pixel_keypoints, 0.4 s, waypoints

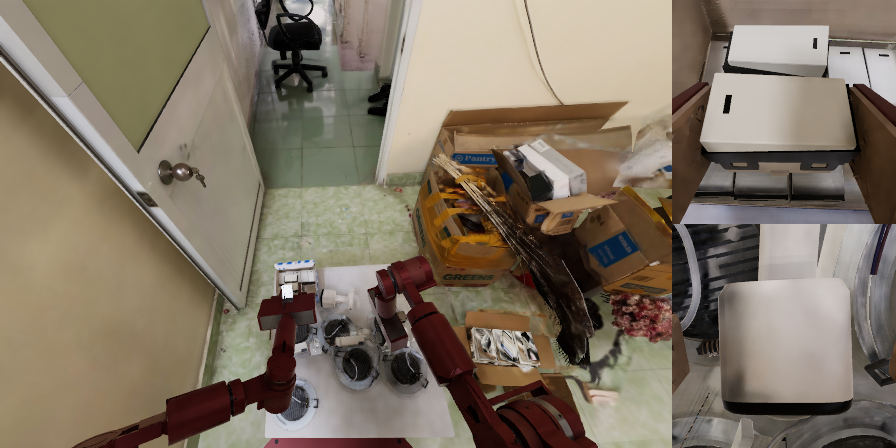R 143 301 765, 16 64 75, 30 69 -65, 71. L -131 192 808, -8 -32 94, 99 -12 4, 42. Base. Camera 874, 0 -57 -82

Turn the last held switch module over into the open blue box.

R547639516544651498552677531 L454635508469595507443600506 B500500500
